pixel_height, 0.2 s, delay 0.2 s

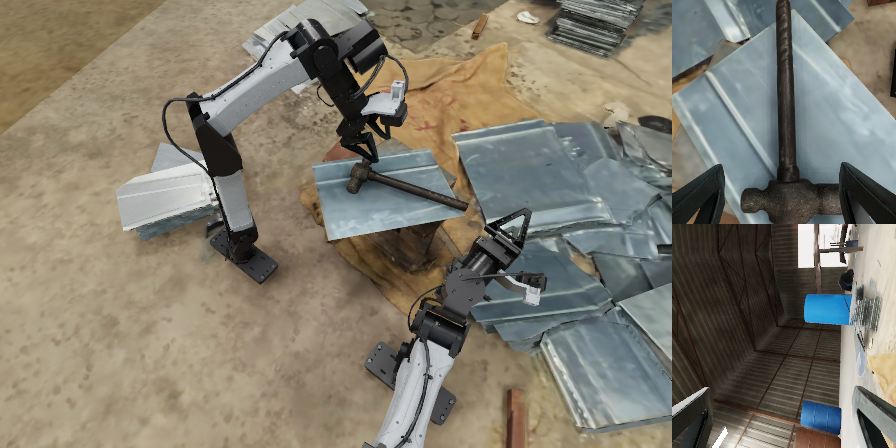R 325 543 372, 69 -32 65, 21 95 24, 85. L 91 536 568, 55 81 -20, -41 5 -91, 69. Camera 886, 0 82 57, 100 0 0

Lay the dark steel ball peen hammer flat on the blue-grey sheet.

R518225343500500500500 L376148340500499506501
